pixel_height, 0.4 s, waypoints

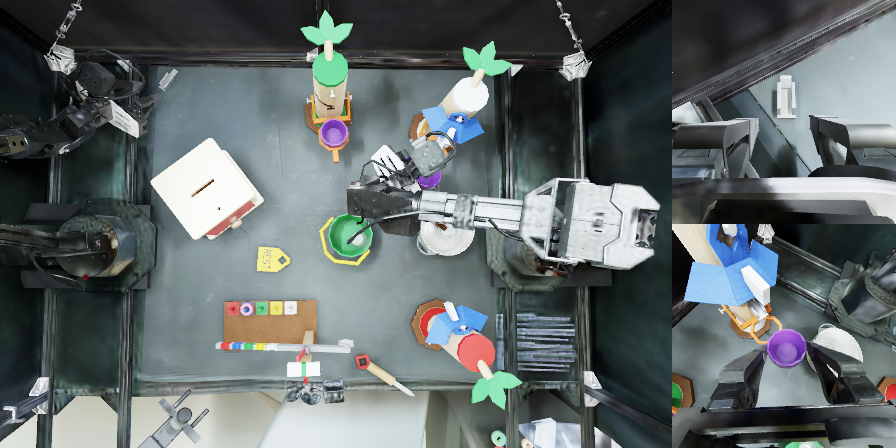R 205 734 141, 71 63 31, 50 -13 -86, 57. L -393 818 340, 49 56 67, 81 0 -59, 40. Camera 852, 3 100 6, 100 -3 0

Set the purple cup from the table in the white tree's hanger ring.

R433162105500506496486 L147091035500500500501
